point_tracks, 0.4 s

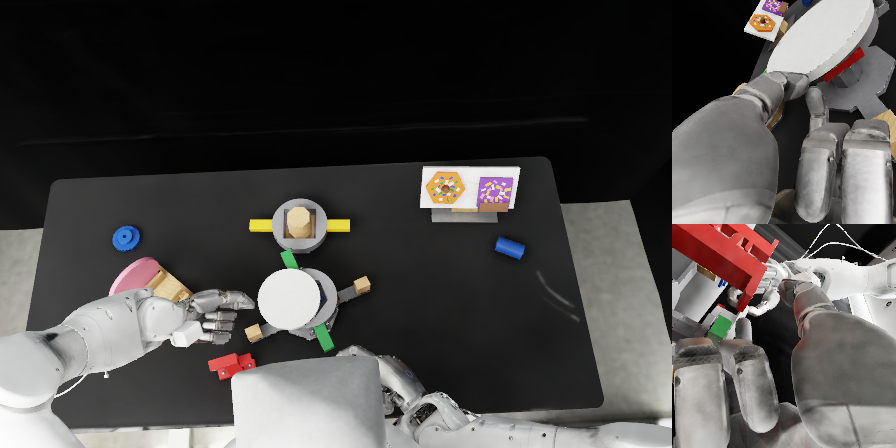R 2 288 1107, -94 11 33, -11 80 -59, 40, tips -59 -67 200, -54 -115 198, -30 -76 98, -10 -80 91, 9 -86 81. L -166 155 1172, 99 -14 4, 4 53 85, 2, tips -39 90 185, -40 99 186, -25 80 97, -5 82 92, 13 87 82. Camera 1240, -2 -41 -91
0: (398.9, 375.3, 1.067)
1: (338.5, 362.2, 1.124)
2: (335.0, 392.4, 1.089)
3: (-0.059, -0.067, 0.200)
4: (-0.054, -0.115, 0.198)
5: (-0.030, -0.076, 0.098)
6: (-0.010, -0.080, 0.091)
7: (0.009, -0.086, 0.081)
10: (192.4, 310.9, 1.166)
11: (253.6, 304.3, 1.181)
12: (251.8, 299.6, 1.162)
13: (-0.039, 0.090, 0.185)
14: (-0.040, 0.099, 0.186)
15: (-0.025, 0.080, 0.097)
16: (-0.005, 0.082, 0.092)
17: (0.013, 0.087, 0.082)

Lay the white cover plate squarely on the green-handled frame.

0: (398.8, 375.3, 1.067)
1: (338.6, 361.6, 1.125)
2: (334.9, 393.2, 1.088)
3: (-0.059, -0.067, 0.199)
4: (-0.053, -0.115, 0.198)
10: (204.1, 309.2, 1.168)
11: (265.1, 302.8, 1.183)
12: (263.5, 298.0, 1.164)
